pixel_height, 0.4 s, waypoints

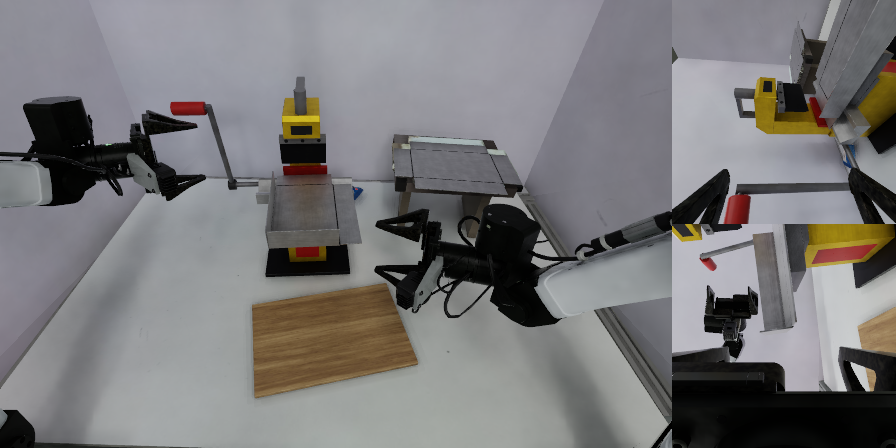R 83 405 398, -94 9 32, 6 99 -12, 95. L -248 302 529, 90 11 42, -6 99 -13, 95. Camera 589, 1 66 75, 100 -1 0

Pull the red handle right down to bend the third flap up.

R352255202505563496500 L165112339459485496501
